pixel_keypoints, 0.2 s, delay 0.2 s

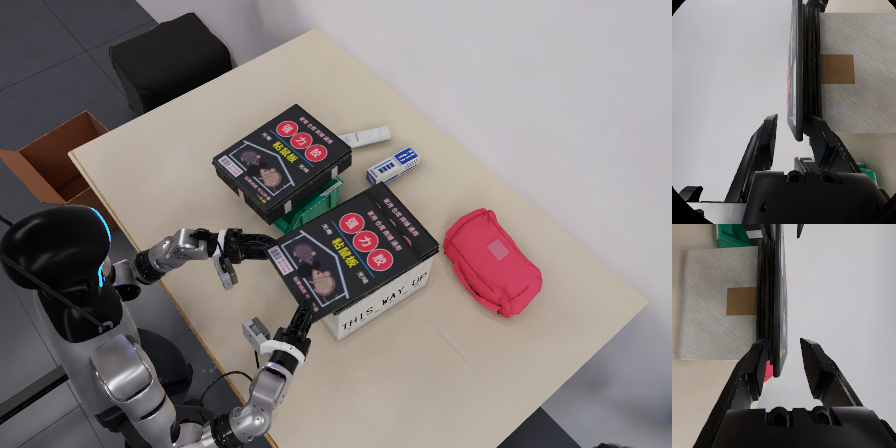R -50 154 1064, 35 -73 58, 9 -59 -80, 33. L -122 46 1138, 100 4 -1, -1 54 84, 33. Camera 1151, 0 -55 -84

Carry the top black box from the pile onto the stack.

R451722506478642498478625500 L374535500436547497434530502
